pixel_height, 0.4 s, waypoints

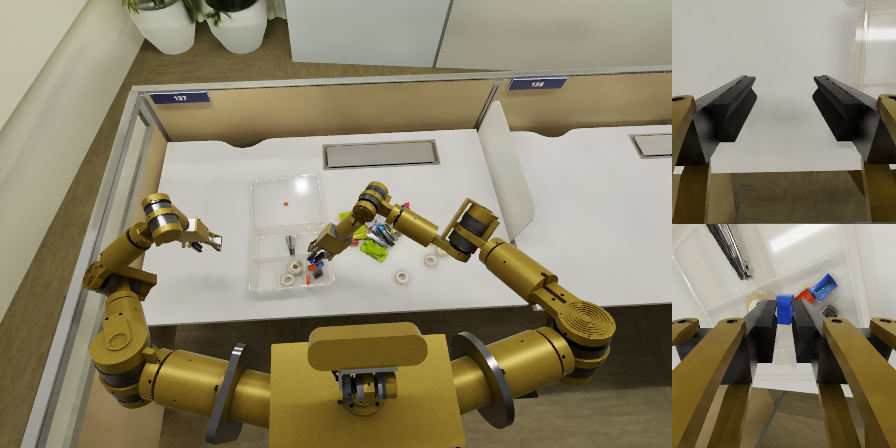R -84 1184 488, -42 91 2, 87 41 -27, 12. L -427 1114 496, 0 99 13, 100 -1 4, 51. Camera 1266, 0 89 47, 100 1 0

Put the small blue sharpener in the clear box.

R315260056501500499488 L209248152500500500501
